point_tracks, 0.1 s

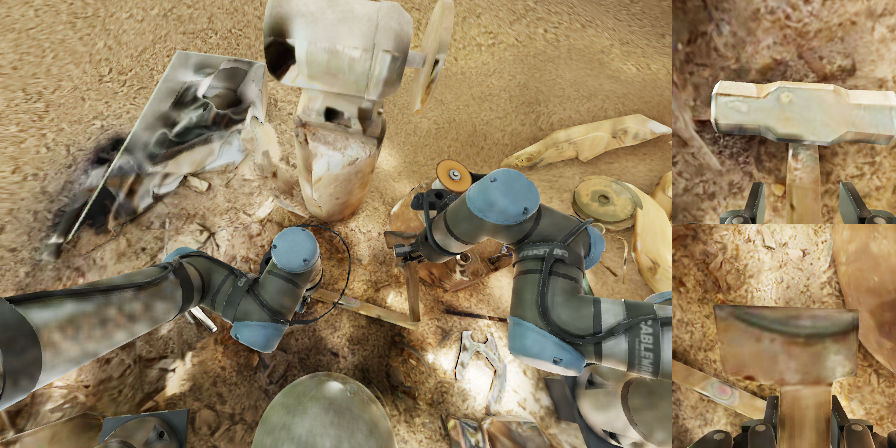R 170 86 640, -18 39 90, 98 -1 20, 34. L -71 170 719, -3 41 91, 29 -87 40, 52. Camera 796, 5 -41 -91
0: (434.9, 243.9, 0.531)
1: (398.1, 261.1, 0.634)
2: (419.4, 260.2, 0.645)
10: (306.0, 278.2, 0.610)
11: (313.6, 275.9, 0.734)
12: (304.6, 302.3, 0.705)

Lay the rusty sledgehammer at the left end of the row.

0: (434.8, 243.8, 0.531)
1: (404.6, 260.7, 0.637)
2: (412.7, 260.3, 0.641)
10: (305.9, 278.5, 0.617)
11: (313.5, 276.0, 0.741)
12: (304.5, 302.3, 0.712)
